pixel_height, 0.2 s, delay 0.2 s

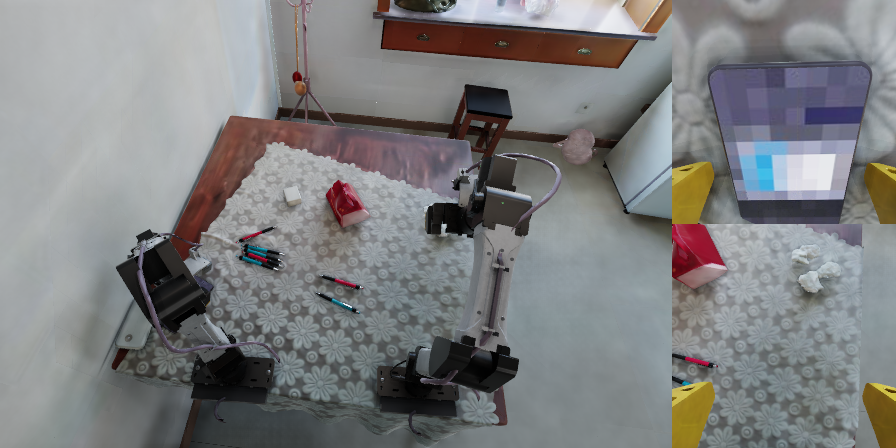R 287 646 451, 4 87 49, 100 -2 -6, 94. L -395 949 405, 1 100 -1, 87 -2 -50, 94. Camera 968, 2 82 57, 100 -3 0

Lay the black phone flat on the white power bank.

R457224322 L188297010499500500500
